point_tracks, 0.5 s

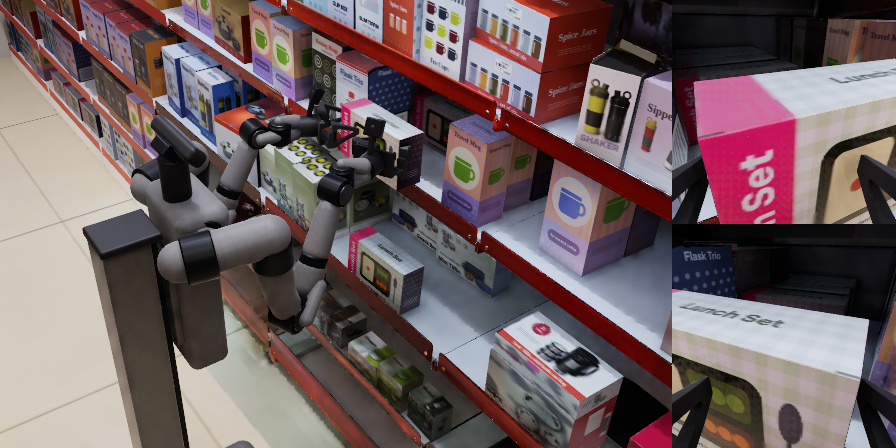R 132 -188 1877, 50 -48 72, 87 27 -42, 90. L 38 -257 1997, 98 -8 16, 18 55 -82, 90. Base. Camera 1072, 0 -83 -56
0: (367.4, 167.1, 1.791)
1: (370.6, 140.4, 1.900)
2: (411.8, 151.1, 1.854)
10: (304.4, 126.2, 1.978)
11: (355.3, 133.0, 1.952)
12: (347.0, 114.0, 2.042)
base: (0.000, 0.000, 0.000)

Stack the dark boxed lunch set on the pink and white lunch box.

0: (362.9, 191.6, 1.808)
1: (366.5, 163.5, 1.917)
2: (407.1, 174.3, 1.870)
10: (301.6, 149.6, 1.997)
11: (352.0, 156.8, 1.972)
12: (343.8, 136.0, 2.060)
